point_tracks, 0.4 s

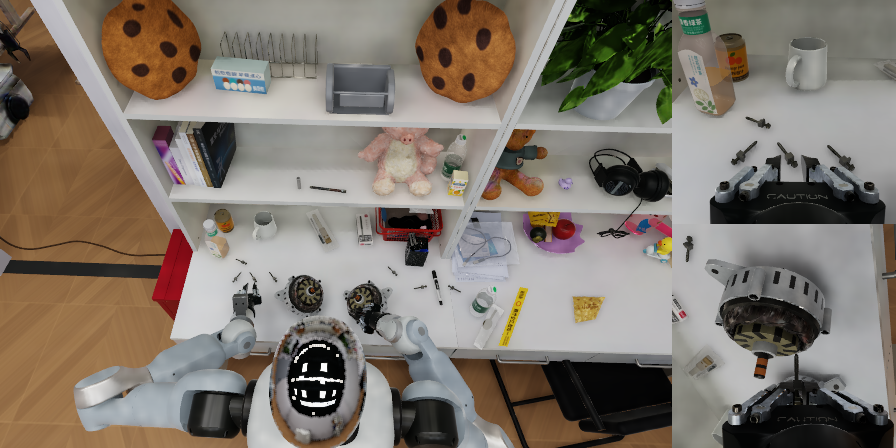R 66 281 1296, -41 -2 91, -33 93 -13, 10. L -302 215 1426, -8 -37 93, 100 -5 7, 22. Camera 1368, 1 -57 -82
0: (375.0, 319.8, 1.187)
1: (357.9, 306.6, 1.298)
2: (354.9, 315.5, 1.294)
10: (246.8, 303.1, 1.314)
11: (257.0, 284.2, 1.427)
12: (245.1, 284.9, 1.424)

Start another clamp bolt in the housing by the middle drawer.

0: (370.2, 328.0, 1.193)
1: (352.9, 314.8, 1.303)
2: (350.2, 320.4, 1.300)
10: (248.6, 302.2, 1.337)
11: (258.1, 284.1, 1.451)
12: (246.2, 285.2, 1.448)
